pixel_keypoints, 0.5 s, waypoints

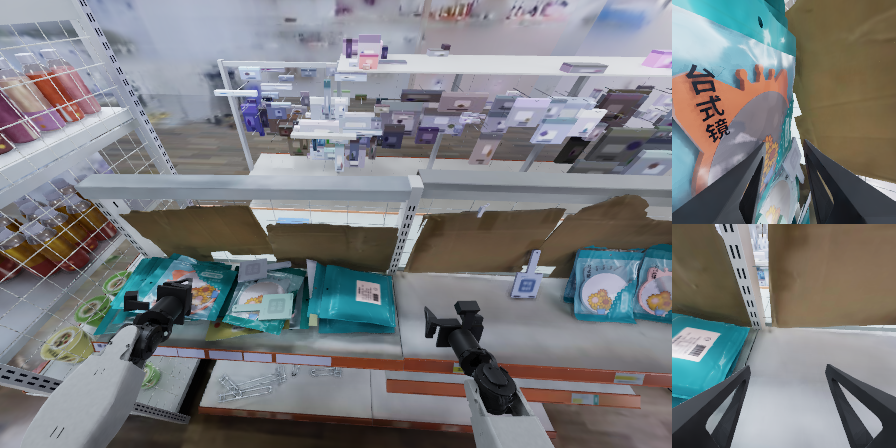R 297 240 639, -2 -38 93, 100 -1 2, 89. L -424 183 662, -12 -25 96, 22 -95 -22, 44. Base. Camera 723, 0 -71 -70

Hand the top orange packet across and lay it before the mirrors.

R630685500 L304649383334581391335615407 B500500500
